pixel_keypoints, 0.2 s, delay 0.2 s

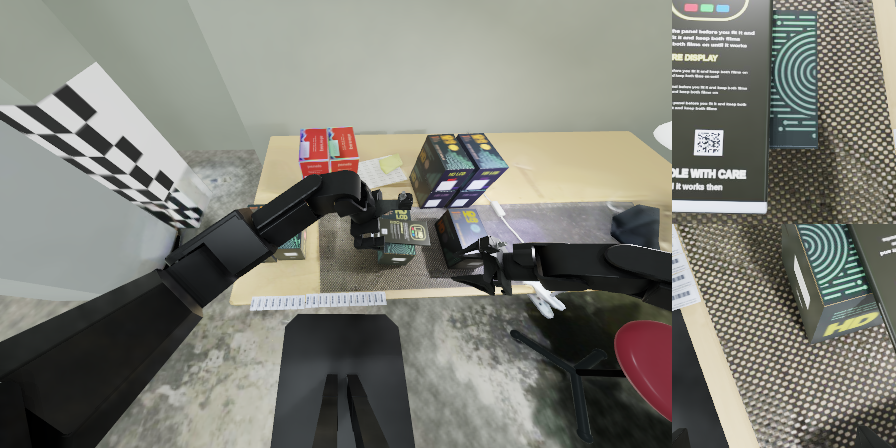R 299 105 461, -60 19 78, 34 -82 46, 59. L 111 16 484, 54 46 70, -8 86 -50, 96. Base. Camera 627, 0 -50 -87

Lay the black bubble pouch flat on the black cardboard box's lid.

R688563500620589496622541504 L517475480540546478540481487 B500500501
